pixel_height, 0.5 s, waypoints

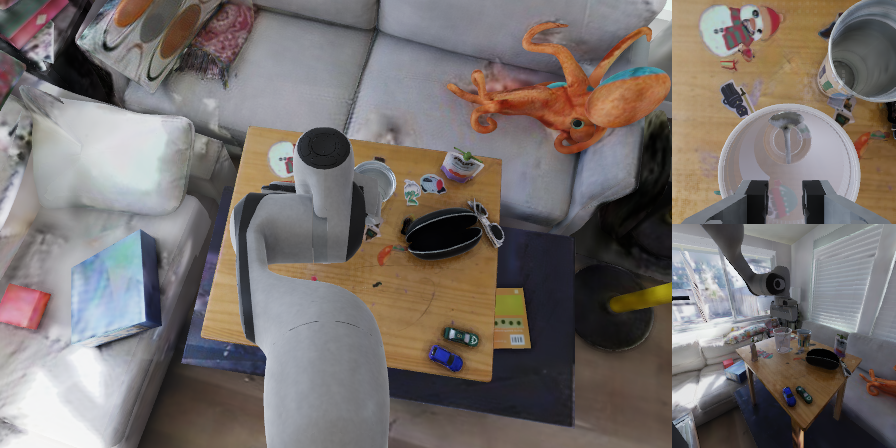R -23 847 286, -2 100 0, 99 2 -11, 20. Camera 1028, 0 95 31, 100 0 0

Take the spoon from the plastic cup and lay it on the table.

R324215175500500498502
